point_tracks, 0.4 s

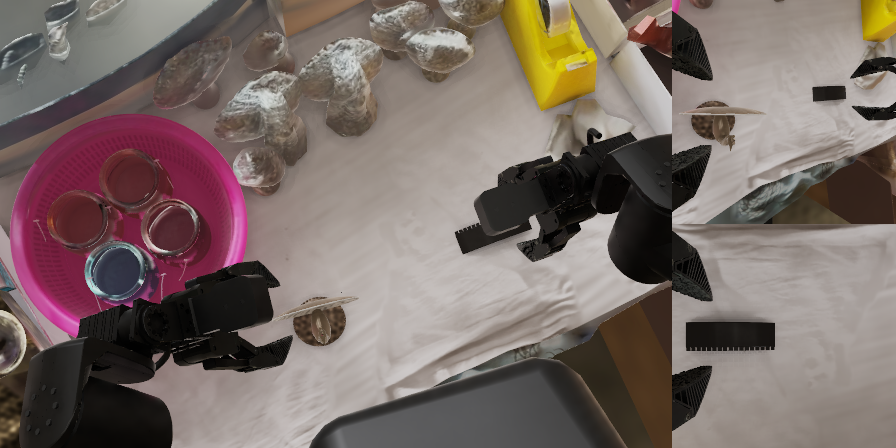R 236 -3 1191, -20 23 95, -34 -93 15, 61. L -65 104 1059, 56 -1 83, 24 96 -16, 61. Camera 1230, 0 -16 -99
0: (552.0, 198.8, 1.077)
1: (524.0, 249.9, 1.185)
2: (501.8, 193.9, 1.197)
10: (213.6, 321.8, 0.960)
11: (289.7, 345.1, 1.053)
12: (273.7, 278.9, 1.065)

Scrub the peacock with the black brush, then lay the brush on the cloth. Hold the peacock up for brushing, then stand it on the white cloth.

0: (546.7, 200.2, 1.083)
1: (517.0, 246.1, 1.192)
2: (498.5, 200.5, 1.202)
10: (221.8, 319.9, 0.968)
11: (292.8, 328.0, 1.064)
12: (284.2, 292.6, 1.071)
